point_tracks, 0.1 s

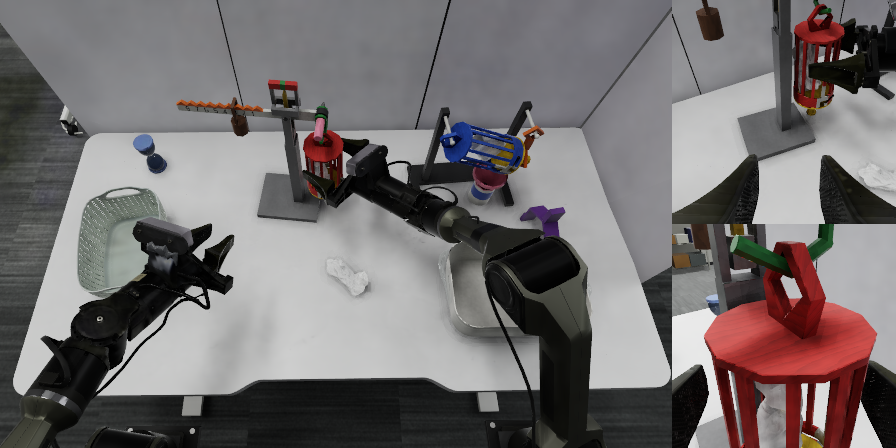R -22 -123 839, -81 -48 35, 59 -72 37, 87. L -182 21 681, 41 -48 77, 89 41 -21, 33. Camera 857, 0 -46 -89
0: (377.5, 187.4, 0.797)
1: (306.8, 178.2, 0.819)
2: (340.6, 140.5, 0.859)
10: (161.1, 283.7, 0.588)
11: (231.8, 244.9, 0.675)
12: (202.9, 230.4, 0.687)

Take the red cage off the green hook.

0: (377.7, 187.0, 0.798)
1: (313.9, 170.2, 0.829)
2: (335.4, 146.8, 0.854)
10: (161.1, 283.7, 0.588)
11: (232.1, 245.1, 0.675)
12: (202.6, 230.2, 0.687)
